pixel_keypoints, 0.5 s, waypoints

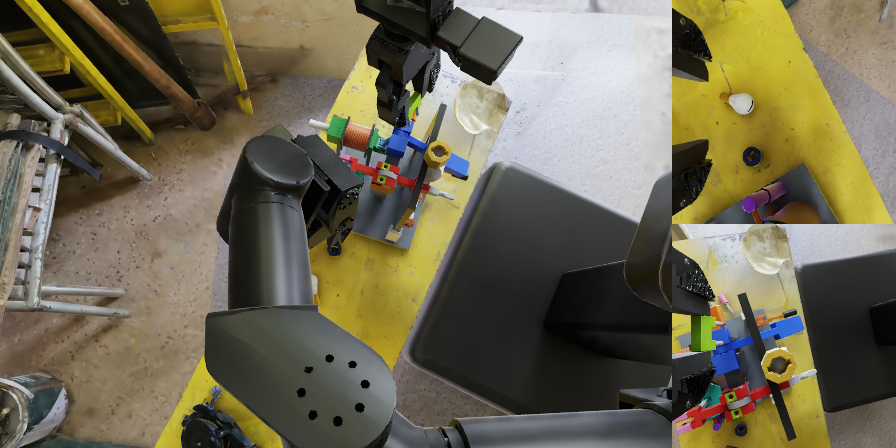R 108 -170 676, 21 30 93, -60 79 -12, 32. L -33 49 786, -7 45 89, 77 -54 34, 54. Camera 913, 0 -20 -98

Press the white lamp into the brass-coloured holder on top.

R564308482564362490558380494 L477511596493554574455579575
